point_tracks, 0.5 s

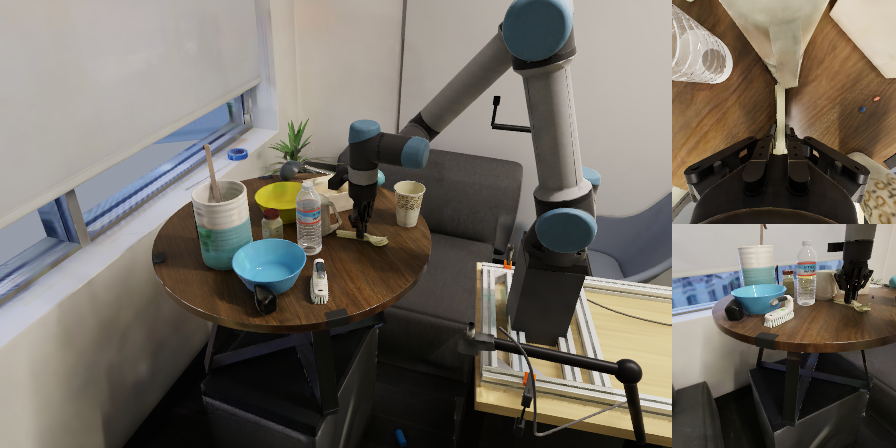R 70 18 1331, 1 86 51, 44 -46 77, 12. Camera 733, 0 -86 -51
0: (362.7, 191.3, 1.270)
1: (359.3, 233.6, 1.319)
2: (364.0, 227.9, 1.344)

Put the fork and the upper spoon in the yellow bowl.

0: (371.1, 184.4, 1.247)
1: (368.3, 226.6, 1.301)
2: (371.2, 223.1, 1.316)
